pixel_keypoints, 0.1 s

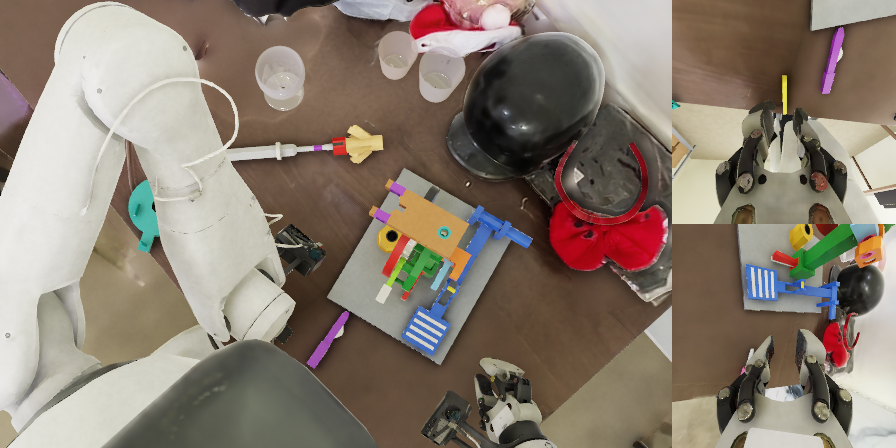R 217 209 1143, -22 -60 77, 42 -77 -48, 30. L -99 138 1165, 4 19 98, 78 61 -15, 23. Camera 1264, 0 -17 -98

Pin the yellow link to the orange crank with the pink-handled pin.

R688825499645747503666708504 L421649524443670522418641522
